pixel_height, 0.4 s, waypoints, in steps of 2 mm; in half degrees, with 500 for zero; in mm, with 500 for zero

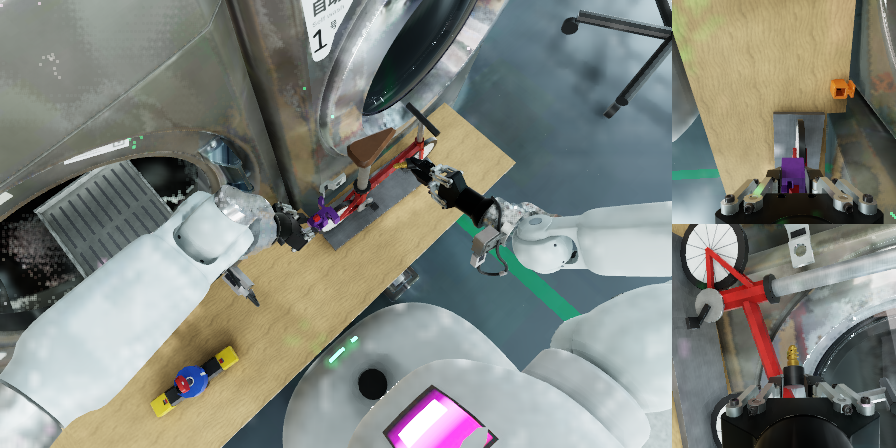R 169 772 384, -65 30 70, -7 -94 33, 25. L -48 749 239, 37 88 30, -64 0 77, 25. Camera 1180, 0 95 31, 100 0 0

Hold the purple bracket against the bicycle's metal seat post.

R414165204500500500483 L328213212499502500484
